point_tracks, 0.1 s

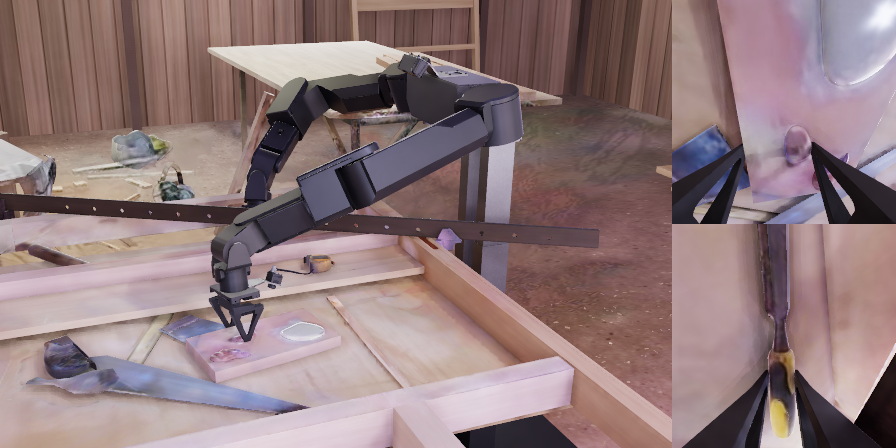R -212 51 2082, -5 97 -23, -8 -24 -97, 28. L -196 214 1612, 7 97 24, 54 17 -82, 73. Camera 785, 0 -94 -34
0: (257.9, 199.3, 2.110)
1: (256.0, 245.7, 2.105)
2: (252.7, 241.8, 2.059)
10: (232.7, 273.6, 1.583)
11: (249.0, 337.0, 1.573)
12: (228.6, 324.1, 1.650)

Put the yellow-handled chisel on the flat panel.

0: (257.9, 199.3, 2.110)
1: (255.0, 244.6, 2.092)
2: (253.7, 243.0, 2.072)
10: (233.8, 274.0, 1.584)
11: (245.5, 334.3, 1.593)
12: (234.5, 326.9, 1.636)
